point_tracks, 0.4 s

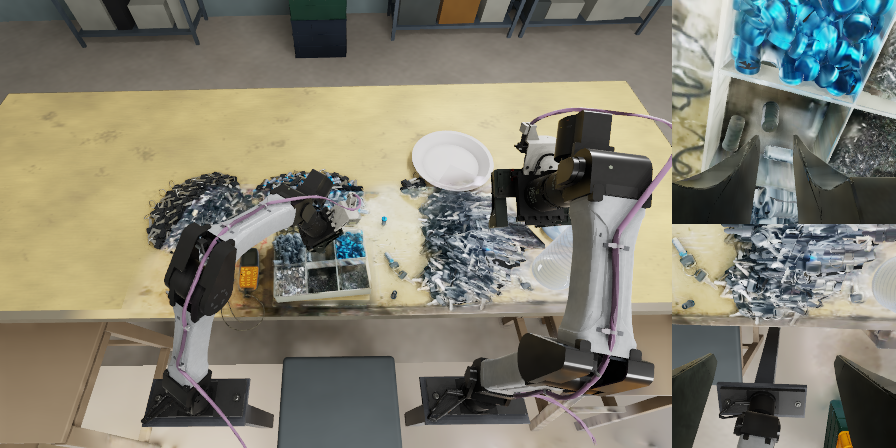R 346 -6 678, 0 8 100, 100 -2 0, 87. L -43 59 958, 39 38 84, 35 78 -52, 24. Camera 895, -2 -53 -85
0: (553.4, 214.2, 0.559)
1: (487.3, 221.3, 0.678)
2: (542.6, 220.1, 0.679)
10: (299.1, 229.3, 0.857)
11: (322.8, 252.3, 0.946)
12: (317.5, 239.2, 0.969)

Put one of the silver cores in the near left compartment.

0: (553.5, 214.2, 0.559)
1: (487.4, 221.3, 0.678)
2: (542.6, 220.1, 0.679)
10: (259.4, 222.4, 0.771)
11: (293.3, 246.2, 0.860)
12: (284.0, 227.5, 0.889)
